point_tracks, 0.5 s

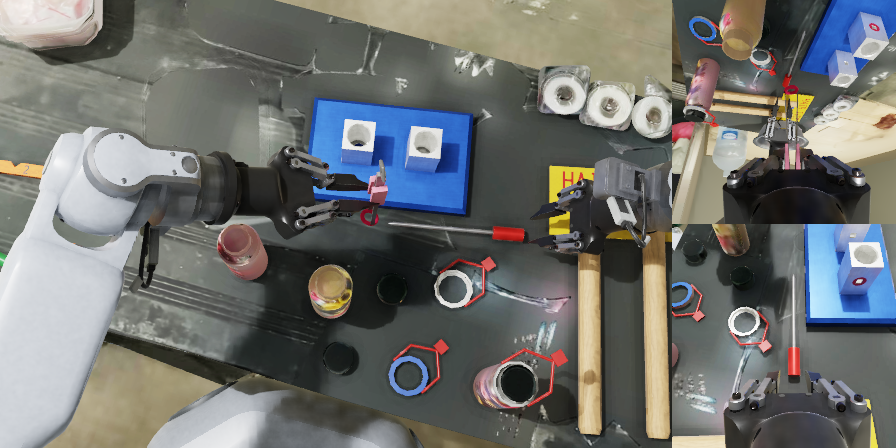R 268 8 1097, -43 16 89, 10 -97 23, 32. L 37 -30 890, 83 2 55, -15 -95 26, 17. Camera 1134, 0 -22 -98
0: (600.5, 214.4, 0.990)
1: (535.2, 248.7, 1.091)
2: (536.9, 211.2, 1.103)
10: (272.8, 192.1, 0.824)
11: (366.9, 180.3, 0.895)
12: (372.4, 212.7, 0.886)

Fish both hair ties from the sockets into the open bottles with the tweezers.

0: (600.5, 214.6, 0.990)
1: (535.1, 248.8, 1.091)
2: (537.0, 211.2, 1.103)
10: (242.3, 241.3, 0.807)
11: (340.9, 226.8, 0.876)
12: (344.9, 244.6, 0.871)
